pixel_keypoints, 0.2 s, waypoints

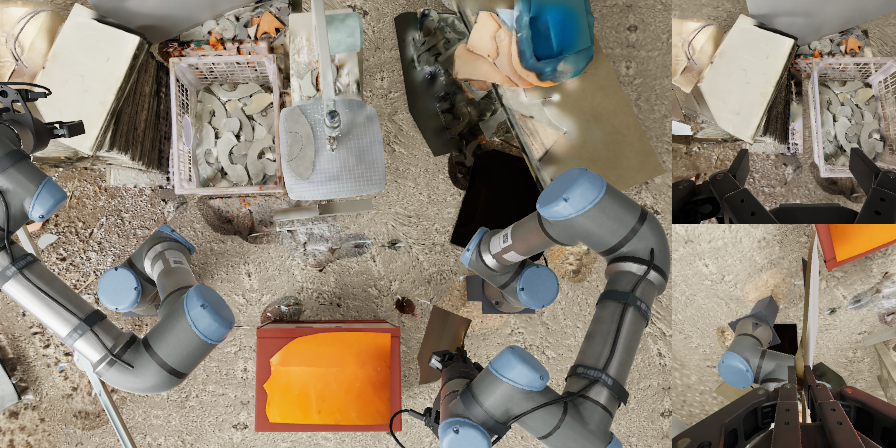R 264 279 987, 23 -16 96, -92 -37 16, 9. L -627 -226 1061, -3 -35 94, 100 -4 1, 88. Camera 1736, 2 -14 -99

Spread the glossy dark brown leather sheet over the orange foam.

R644777495642728497632726495
